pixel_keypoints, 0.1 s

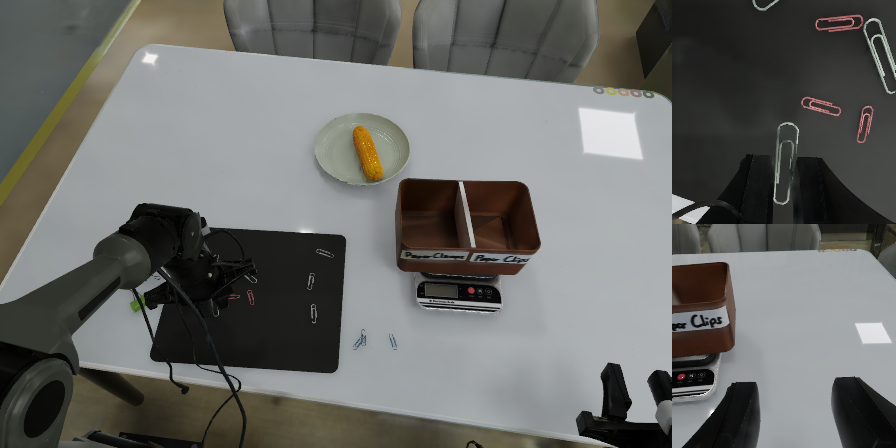R 352 184 540, 16 -63 76, 99 12 -11, 36. L -192 123 720, 2 53 85, 95 -28 16, 8. Camera 733, 0 -53 -85

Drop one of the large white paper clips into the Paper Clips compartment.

R839879500771728500825739499 L374564480403609486389613490
